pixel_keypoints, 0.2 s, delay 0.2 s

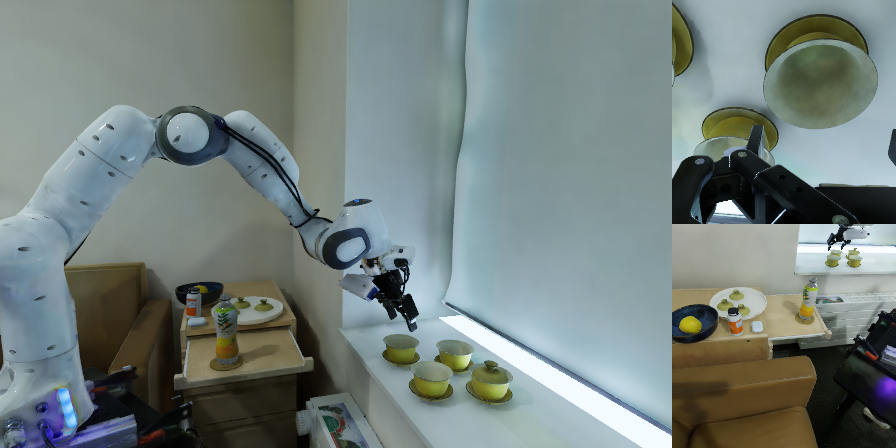R 172 256 1013, 35 90 27, -40 -11 91, 85. Camera 558, -1 -99 -13

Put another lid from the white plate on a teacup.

R499578589523640603501627579
